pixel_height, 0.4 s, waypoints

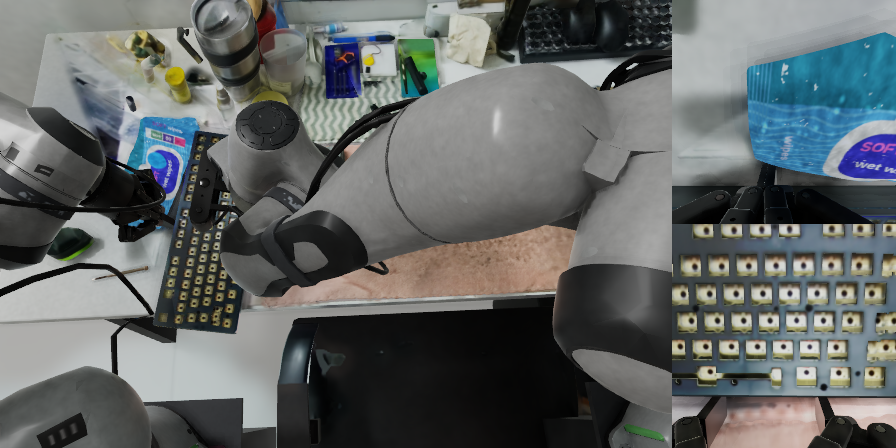R -138 812 294, -18 98 1, 9 1 100, 72. L -294 800 308, 38 93 -3, 9 0 100, 0. Camera 811, -1 94 35, 100 1 0

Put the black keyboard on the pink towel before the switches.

R256231000500501500501 L167222011500501500499
